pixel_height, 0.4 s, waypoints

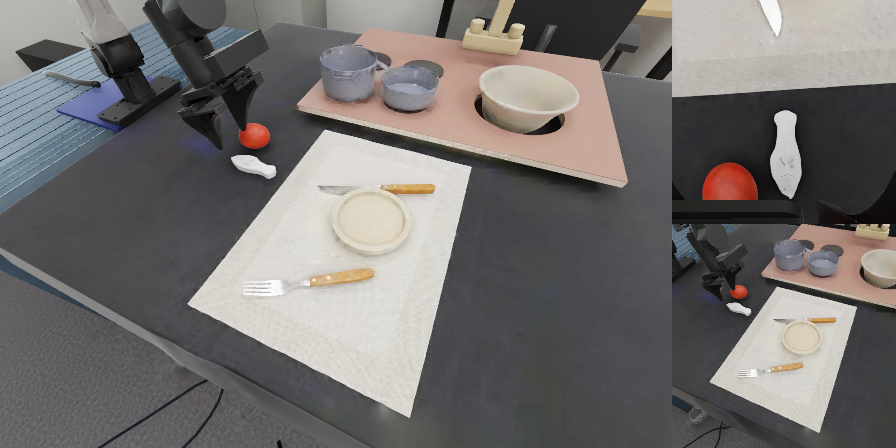R -201 310 435, 33 93 -18, -48 0 -88, 60. Camera 373, -1 81 59, 100 2 0

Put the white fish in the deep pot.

R250159023502495505499
